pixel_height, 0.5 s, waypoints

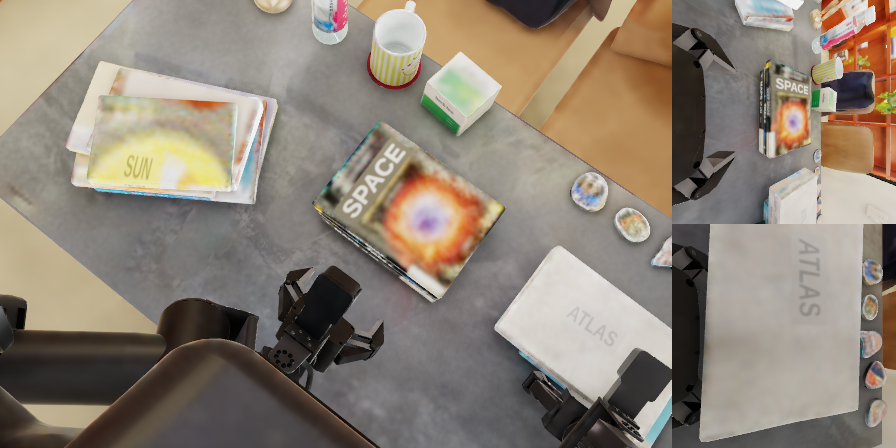R 332 910 -21, 21 94 28, 79 0 -61, 107. L 16 836 121, 43 70 57, 80 0 -60, 107. Camera 907, 0 97 26, 100 0 0

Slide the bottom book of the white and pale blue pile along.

R566395000501502499500 L348296070500500500500
